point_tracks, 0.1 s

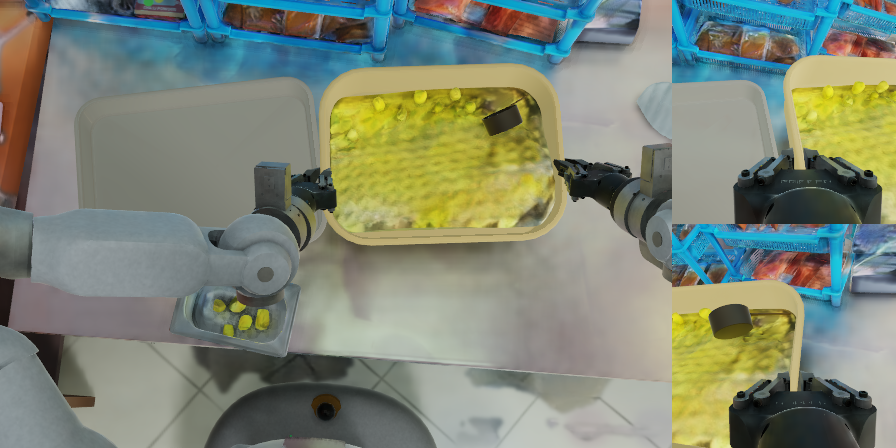R 336 -92 1240, -28 -36 89, 96 -12 25, 13. L -18 -79 1238, 25 -40 88, 97 7 -24, 13. Camera 1353, 0 -20 -98
0: (607.6, 187.8, 1.133)
1: (551.9, 163.0, 1.236)
2: (571.7, 160.9, 1.244)
10: (300.3, 201.0, 1.132)
11: (334.4, 171.5, 1.234)
12: (312.8, 170.2, 1.242)

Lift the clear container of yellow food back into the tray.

0: (582.3, 186.0, 1.136)
1: (532.1, 162.3, 1.241)
2: (544.2, 160.7, 1.246)
10: (277.7, 202.1, 1.135)
11: (308.3, 173.0, 1.240)
12: (295.4, 172.3, 1.244)
